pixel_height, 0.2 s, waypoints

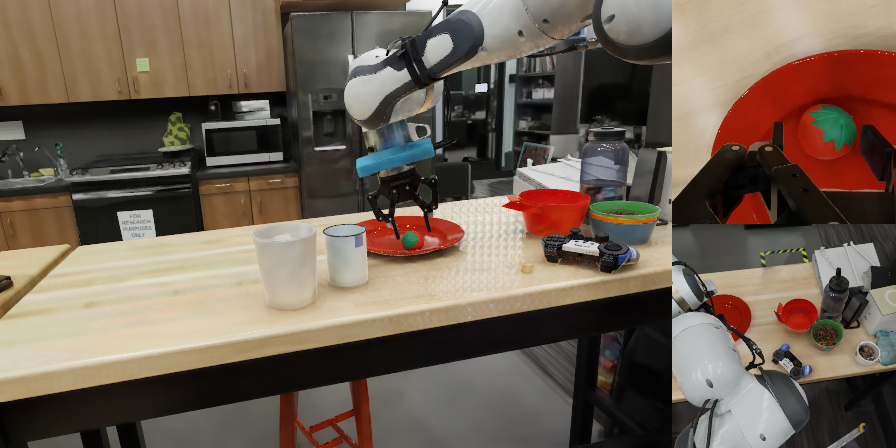R 135 267 871, 23 97 -7, -96 24 17, 58. Camera 314, -2 27 96, 100 7 0

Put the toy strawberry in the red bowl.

R412238031504502499500
